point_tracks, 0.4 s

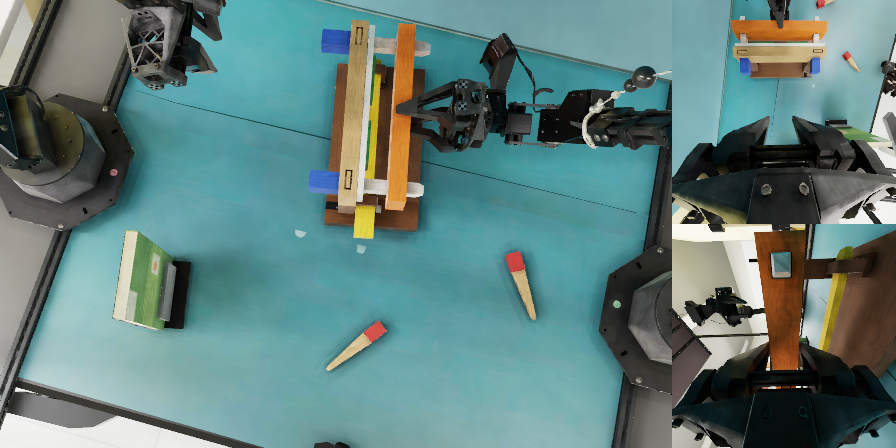R 92 -148 903, -100 -7 2, 0 24 97, 44. L -142 -202 765, 45 25 86, -9 97 -23, 38. Camera 979, 0 -23 -97
0: (490.4, 122.2, 0.901)
1: (405.2, 106.4, 0.873)
2: (400.7, 124.9, 0.934)
10: (141.2, -6.4, 0.661)
11: (210.4, 72.8, 0.758)
12: (216.8, 27.9, 0.771)

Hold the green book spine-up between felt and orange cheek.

0: (485.4, 121.8, 0.903)
1: (398.7, 112.6, 0.895)
2: (397.4, 118.4, 0.915)
10: (141.2, -6.4, 0.661)
11: (210.4, 73.0, 0.758)
12: (216.8, 27.8, 0.771)
